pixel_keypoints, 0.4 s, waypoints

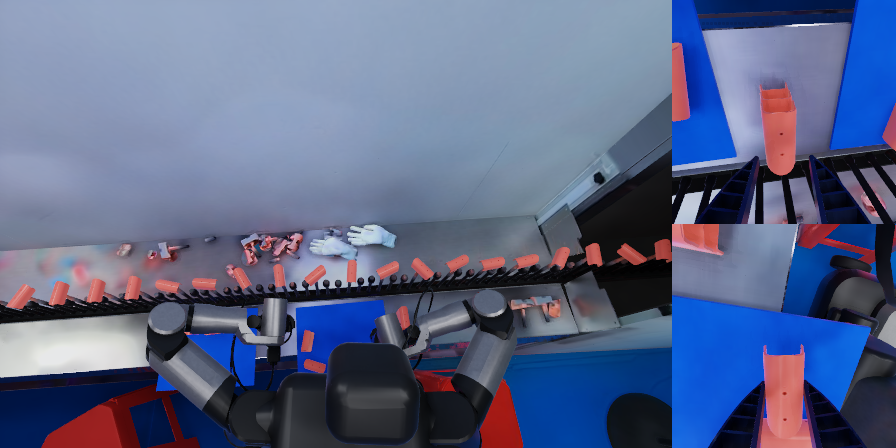R 145 440 1153, 0 45 90, 27 86 -43, 30. L -209 350 1153, -16 31 94, -99 1 -17, 41. Camera 1291, -1 -45 -89

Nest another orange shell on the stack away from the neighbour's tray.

R553656505549656502546673507 L440648500429651499450649501
